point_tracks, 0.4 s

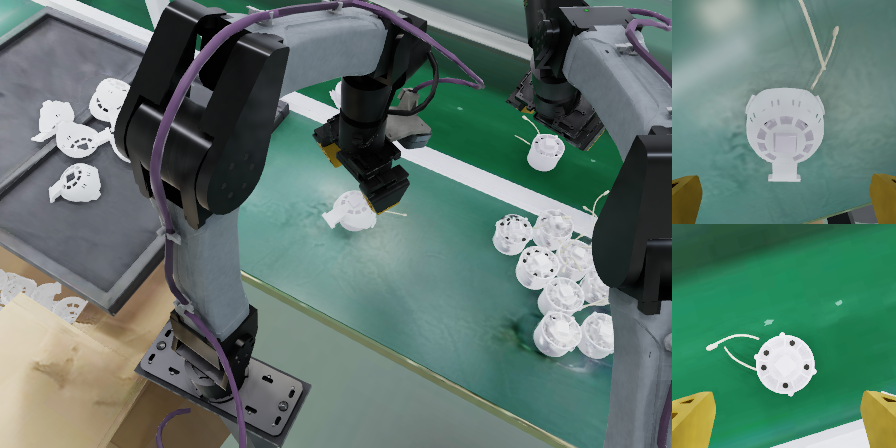R 321 -150 803, 37 18 91, 69 60 -40, 72. L 31 -59 762, -2 56 83, 56 69 -45, 82. Camera 698, 0 -54 -84
0: (556.7, 86.2, 0.693)
1: (531.1, 103.9, 0.821)
2: (585.2, 137.4, 0.784)
10: (363.3, 118.1, 0.663)
11: (380.5, 206.0, 0.739)
12: (337.2, 157.2, 0.786)

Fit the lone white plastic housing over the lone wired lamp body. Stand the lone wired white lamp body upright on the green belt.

0: (556.8, 86.2, 0.693)
1: (531.1, 103.7, 0.821)
2: (585.3, 137.4, 0.784)
10: (363.1, 115.2, 0.657)
11: (380.9, 203.3, 0.734)
12: (337.3, 153.9, 0.780)
